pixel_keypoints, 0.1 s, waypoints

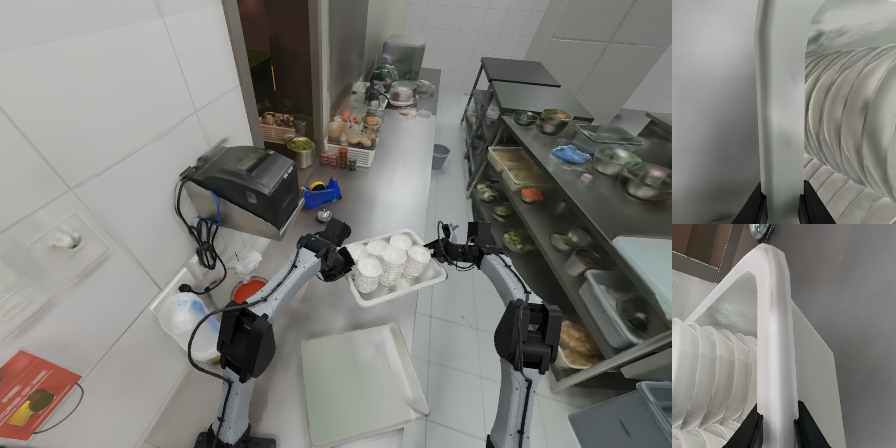R 306 90 936, -75 -3 66, 60 42 69, 14. L 28 149 852, 34 38 86, 83 -54 -9, 15. Camera 892, 2 -70 -71

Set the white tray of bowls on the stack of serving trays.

R629538472590530480593533470 L495548486513560487508565486
